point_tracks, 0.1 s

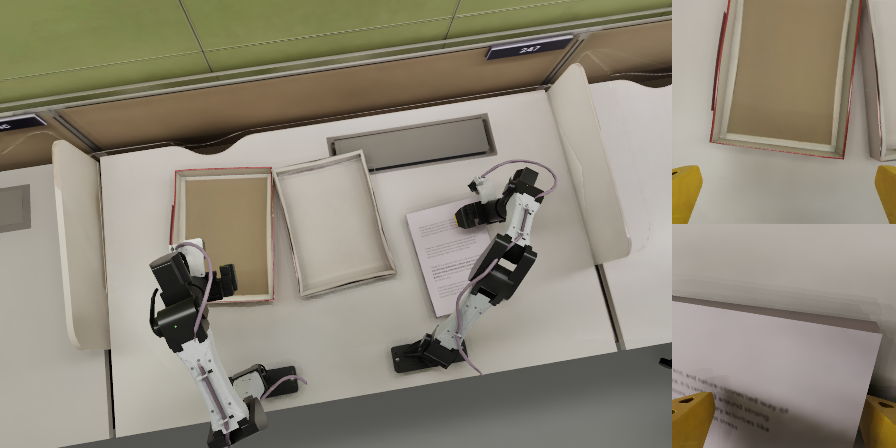R 385 -24 1445, -40 13 91, 88 -22 42, 78. L -293 113 1119, -7 -23 97, 99 -16 3, 94. Camera 1431, 0 -22 -98
0: (500.3, 209.1, 1.336)
1: (457.6, 219.3, 1.425)
2: (484.0, 212.1, 1.466)
10: (192.0, 295.1, 1.003)
11: (229.0, 270.7, 1.121)
12: (177.7, 279.3, 1.118)

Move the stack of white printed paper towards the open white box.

0: (500.0, 209.6, 1.333)
1: (457.0, 219.5, 1.420)
2: (483.2, 212.6, 1.462)
10: (192.0, 295.1, 1.003)
11: (229.0, 270.7, 1.121)
12: (177.7, 279.2, 1.118)
